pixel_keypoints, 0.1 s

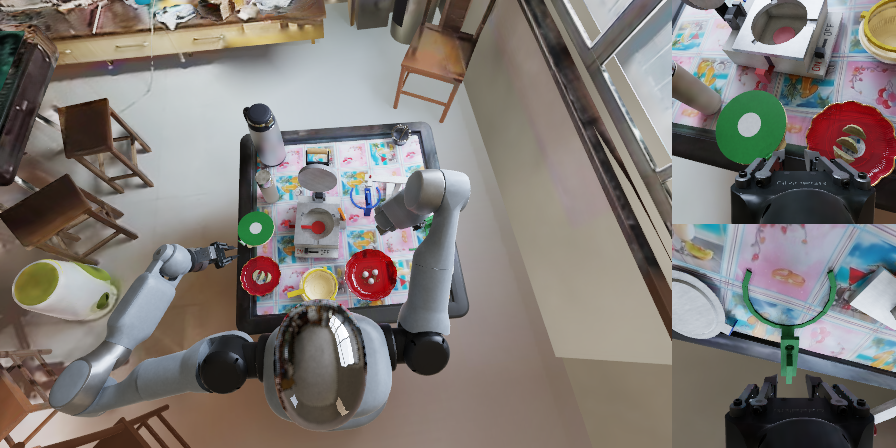R 343 -19 1289, 58 1 82, -42 -85 31, 34. L -373 105 1223, 36 -3 93, 28 96 -8, 25. Camera 1361, 0 -34 -94

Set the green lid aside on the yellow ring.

R574492500590504499582482501 L382532515401542515402529516
